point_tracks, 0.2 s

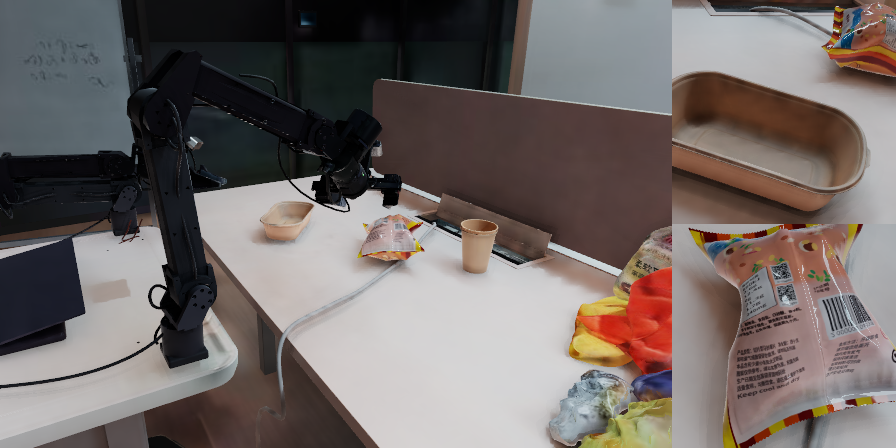R 58 -40 993, 31 37 88, 94 5 -35, 91. L -298 -105 1253, 98 19 8, 5 15 -99, 92. Camera 475, 0 -94 -35
0: (348.0, 176.5, 0.888)
1: (339.0, 202.8, 1.013)
2: (392.3, 204.8, 0.974)
10: (170.1, 173.1, 1.244)
11: (213.7, 184.1, 1.198)
12: (221.7, 181.2, 1.309)

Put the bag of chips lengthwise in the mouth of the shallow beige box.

0: (362.8, 169.8, 0.912)
1: (347.1, 201.6, 1.030)
2: (400.5, 203.5, 0.999)
